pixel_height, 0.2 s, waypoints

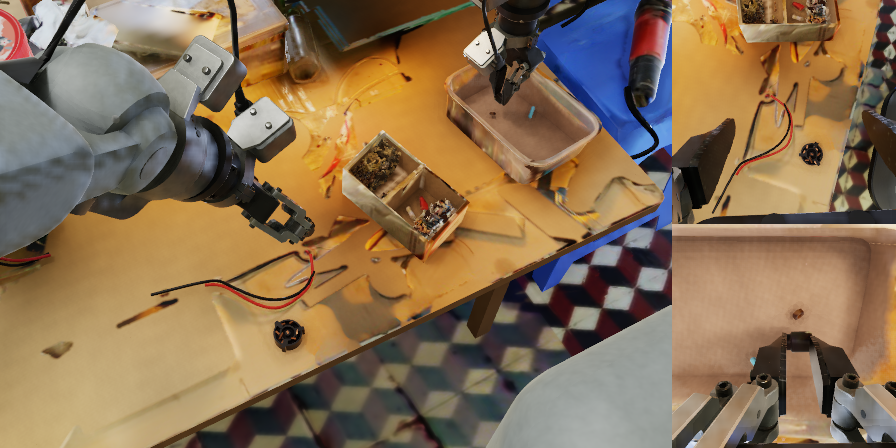R 245 799 743, 6 100 4, -60 1 80, 18. L -56 619 420, 32 88 34, 73 0 -69, 79. Camera 845, 0 84 54, 100 0 0

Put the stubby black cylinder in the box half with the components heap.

R505076089501500500482 L281208225500500500501
